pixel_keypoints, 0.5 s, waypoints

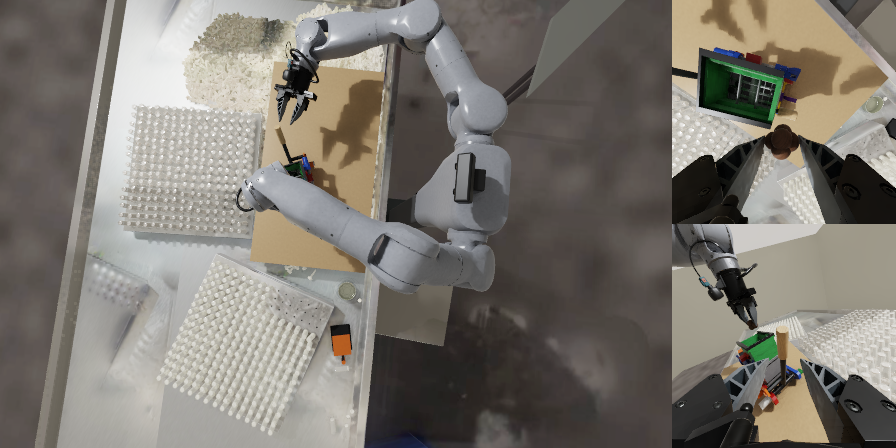R -152 -318 939, -35 93 9, -86 -36 35, 39. L -148 -55 896, -3 7 100, 54 84 -4, 39. Camera 1167, 0 -7 -100

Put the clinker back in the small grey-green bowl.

R464288500459349498442340502 L447548530454549527448544524
